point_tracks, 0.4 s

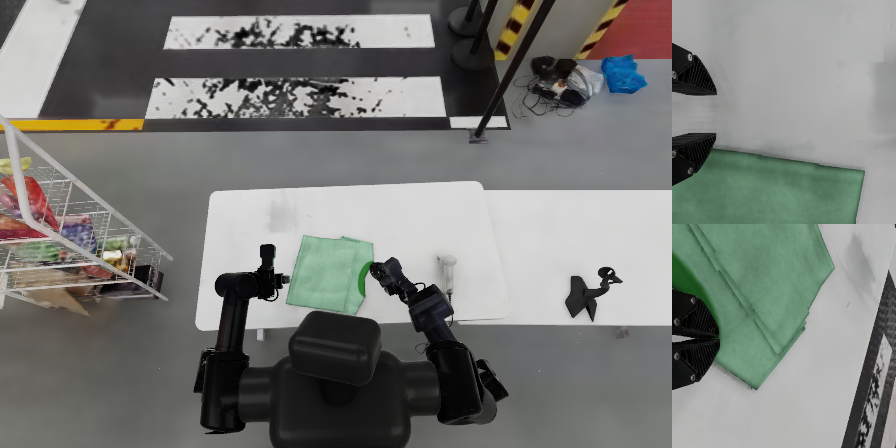R 149 168 1410, -44 -30 85, 81 -54 23, 0. L -218 211 1400, 7 10 99, 100 -2 -7, 34. Camera 1405, -1 -41 -91
0: (391.8, 280.7, 1.308)
1: (372.3, 268.8, 1.408)
2: (376.3, 265.9, 1.412)
10: (271.8, 280.3, 1.281)
11: (286.5, 278.6, 1.398)
12: (272.6, 278.7, 1.401)

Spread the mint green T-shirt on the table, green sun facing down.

10: (283.6, 273.7, 1.288)
11: (294.4, 275.1, 1.407)
12: (280.3, 273.3, 1.407)
